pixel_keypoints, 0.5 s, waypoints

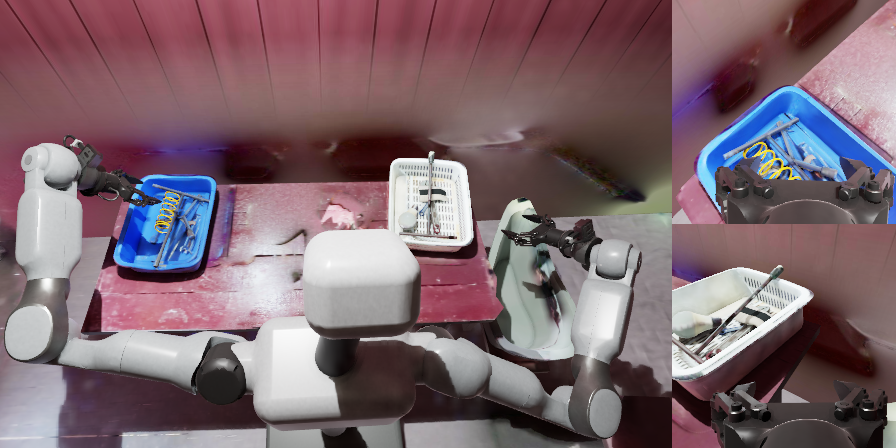R 538 -1 1223, -44 -28 86, 83 -49 27, 89. L -521 -90 1135, 32 9 94, 72 63 -30, 89. Camera 1158, 1 -51 -86

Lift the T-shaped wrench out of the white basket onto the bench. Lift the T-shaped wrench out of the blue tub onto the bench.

R684470511646487527662439504 L281441500327470500305435500
